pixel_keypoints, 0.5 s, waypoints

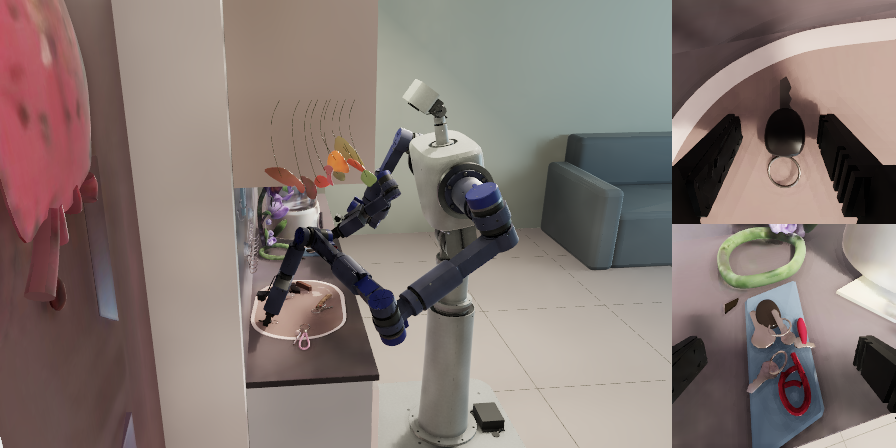R -16 41 2207, -79 52 33, 17 -35 92, 75. L -199 276 1732, -37 86 36, 9 -35 93, 39. Camera 871, 0 -94 -34

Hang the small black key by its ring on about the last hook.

R521492500494525498498509502 L445590500433638489432643510
